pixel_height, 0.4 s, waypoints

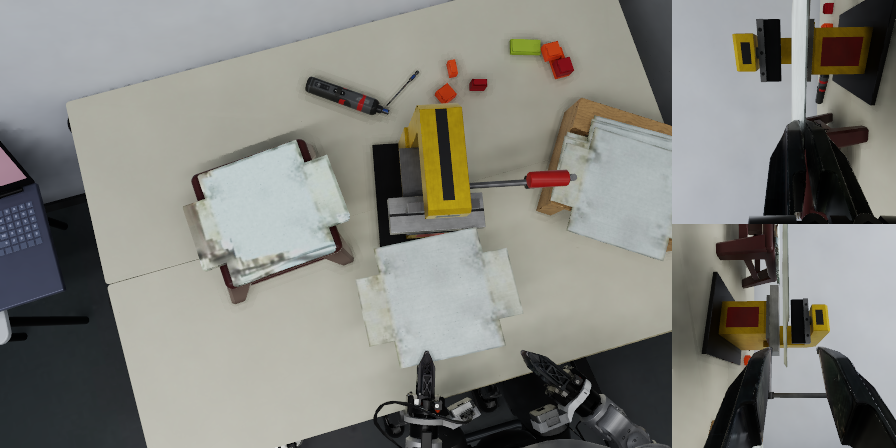R 334 1094 -71, -77 -1 64, 0 -100 -1, 32. L 157 1096 -73, 6 2 100, 0 100 -2, 2. Camera 1261, 0 99 14, 100 0 0

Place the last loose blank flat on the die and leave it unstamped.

R530357167499499500501 L439355167502500500498
